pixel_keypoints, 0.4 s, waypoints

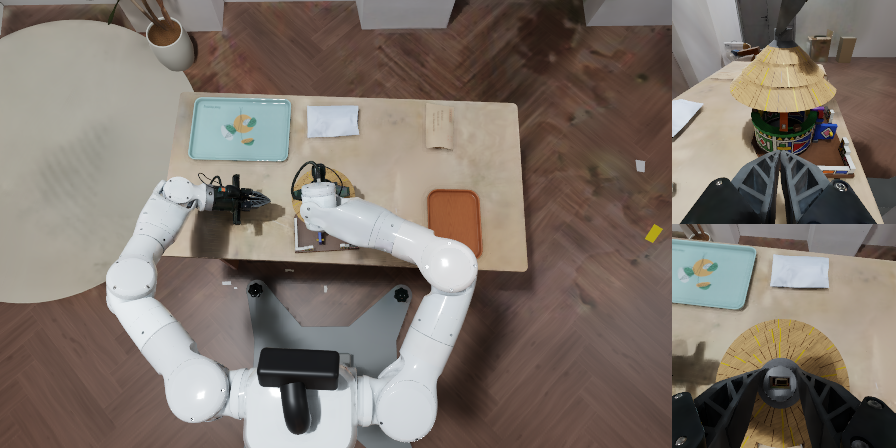R -39 -97 1229, -2 -26 96, 100 -7 0, 28. L -208 -68 1309, 91 5 41, 6 96 -26, 0. Camera 1398, -1 -26 -97

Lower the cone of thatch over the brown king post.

R486464518483453517490452517 L390461500431471500430461500
